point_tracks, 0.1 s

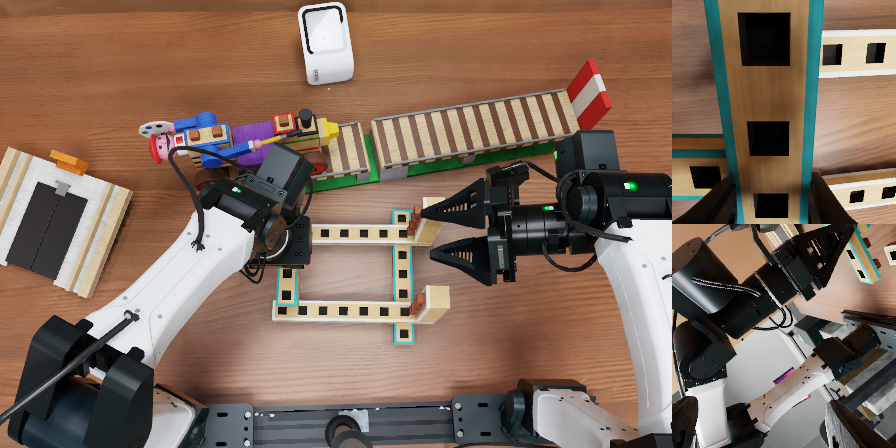R 114 13 656, -95 6 31, 24 78 57, 57. L -71 42 836, 17 24 96, 99 -2 -17, 31. Camera 910, 1 -31 -95
0: (543.1, 229.3, 0.619)
1: (429.1, 209.0, 0.634)
2: (438.2, 260.2, 0.678)
10: (264.9, 235.0, 0.721)
11: (304.7, 252.4, 0.832)
12: (271.6, 252.7, 0.840)

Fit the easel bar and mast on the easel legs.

0: (543.1, 229.4, 0.619)
1: (429.1, 209.0, 0.634)
2: (438.2, 260.4, 0.678)
10: (263.1, 241.5, 0.740)
11: (289.7, 261.0, 0.853)
12: (276.8, 261.2, 0.855)
